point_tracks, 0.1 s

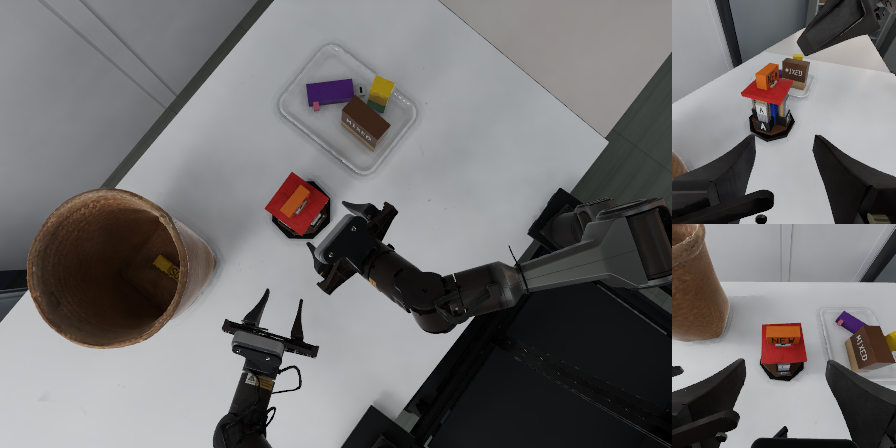R -6 7 712, -57 -42 71, 64 -76 6, 83. L -92 135 768, 25 -86 44, 96 28 0, 60. Camera 938, 0 -7 -100
0: (378.8, 264.0, 0.627)
1: (311.8, 252.5, 0.709)
2: (352.3, 204.2, 0.715)
10: (261.5, 369.2, 0.715)
11: (305.5, 307.0, 0.768)
12: (262.2, 294.3, 0.768)

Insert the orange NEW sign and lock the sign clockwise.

0: (384.1, 266.3, 0.616)
1: (315.1, 255.9, 0.698)
2: (355.4, 205.9, 0.705)
10: (261.5, 369.2, 0.715)
11: (305.6, 307.1, 0.768)
12: (262.1, 294.3, 0.768)
